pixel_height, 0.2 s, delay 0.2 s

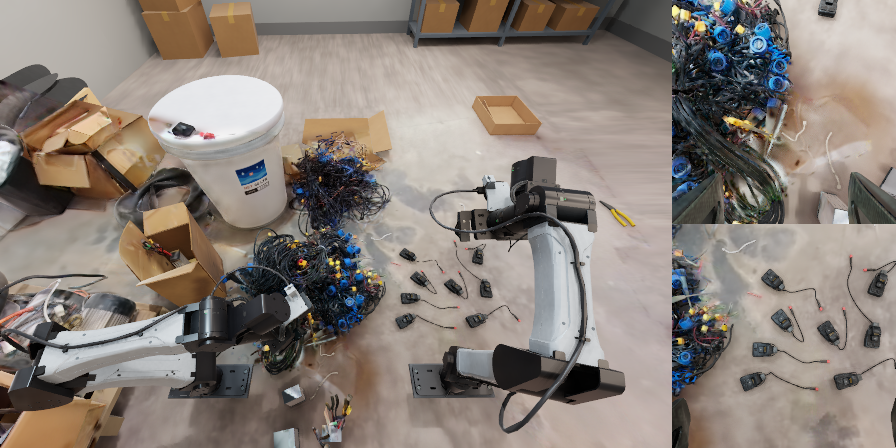R 340 511 387, 1 87 49, 100 -1 1, 98. L -111 666 215, 46 82 33, 58 0 -82, 61. Camera 1025, -1 78 62, 100 1 0

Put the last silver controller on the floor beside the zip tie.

R479229514500500500501 L272277392497463503501
